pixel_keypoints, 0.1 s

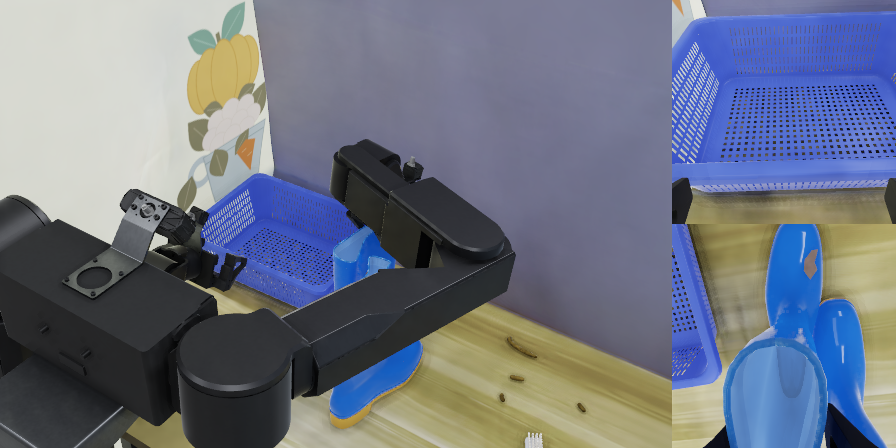R 73 25 1451, 8 70 71, 73 45 -52, 37. L -215 54 1606, 52 -17 84, 83 35 -44, 99. Camera 1128, 0 -80 -60

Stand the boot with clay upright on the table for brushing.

R540449502538521495546529508 L343563500
